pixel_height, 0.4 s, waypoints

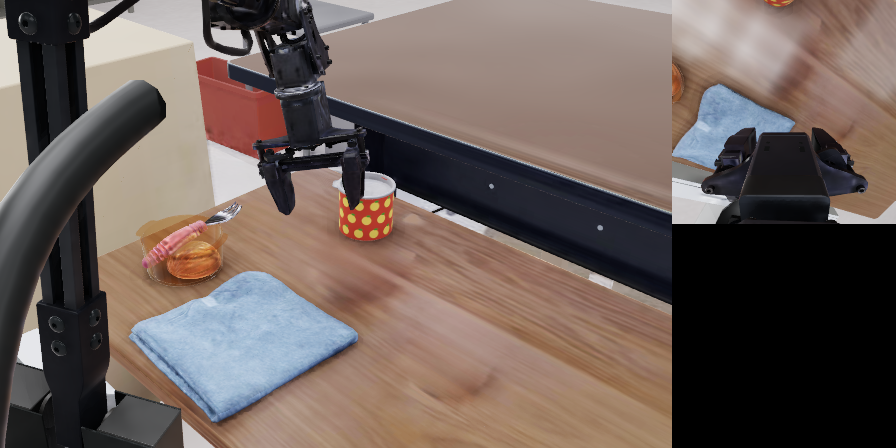R -15 294 562, 18 98 -12, 96 -20 -20, 56. Camera 418, 0 50 87, 100 0 0

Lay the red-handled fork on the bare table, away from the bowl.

R271190115512529502480
